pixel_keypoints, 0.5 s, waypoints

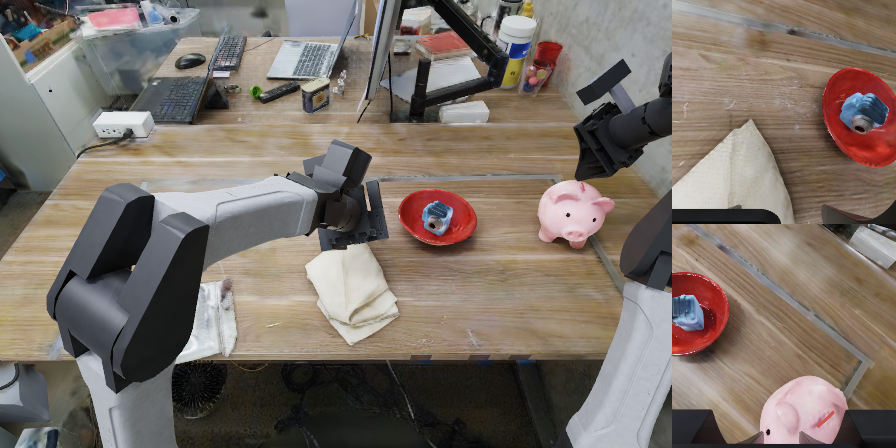R 452 -94 701, -29 16 94, 77 -55 33, 31. L 50 34 720, 31 8 95, 93 -21 -29, 69. Camera 639, -1 -69 -72

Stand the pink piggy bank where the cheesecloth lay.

R846417505770472504786433509 L478555490513554504483575480
